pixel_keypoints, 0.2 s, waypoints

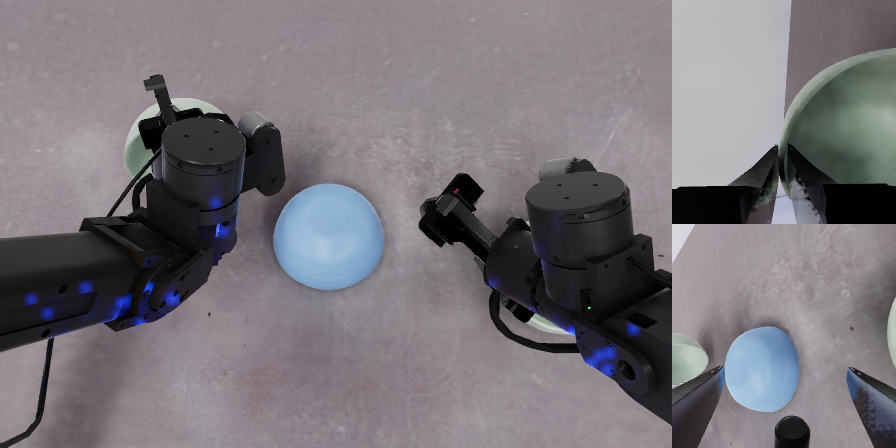R 119 11 555, -36 -26 89, 69 57 45, 88. L -175 -114 588, -33 -67 66, 4 69 72, 5. Camera 604, 0 -49 -87

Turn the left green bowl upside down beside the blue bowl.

R700580500584468498651563502 L355443540332328504327307507
